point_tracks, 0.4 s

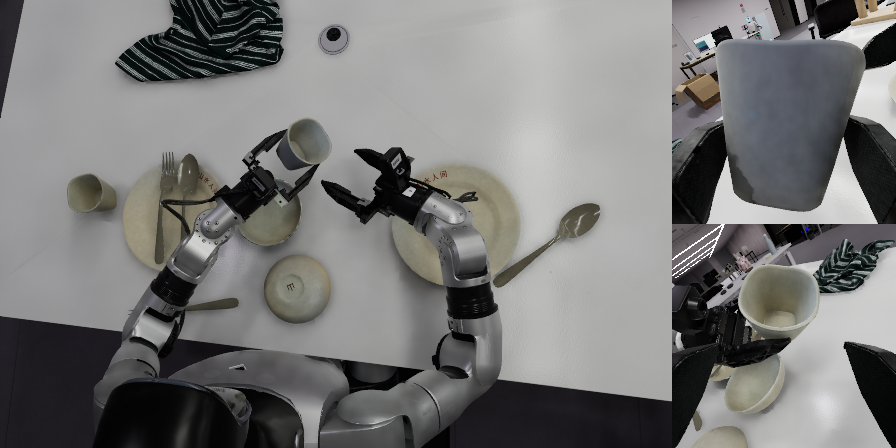R 13 -81 738, -80 -48 37, 60 -61 52, 77. L -55 -113 771, 74 -67 6, 67 74 11, 61. Camera 850, -18 -16 -97
0: (414.8, 206.4, 0.693)
1: (324.3, 187.1, 0.713)
2: (363.8, 150.7, 0.763)
10: (241.6, 202.5, 0.764)
11: (318.1, 169.8, 0.775)
12: (282.3, 129.7, 0.767)

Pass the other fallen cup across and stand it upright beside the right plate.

0: (412.1, 206.1, 0.693)
1: (321.0, 187.5, 0.709)
2: (360.2, 150.3, 0.761)
10: (241.8, 203.0, 0.761)
11: (309.7, 159.7, 0.767)
12: (291.4, 139.5, 0.762)
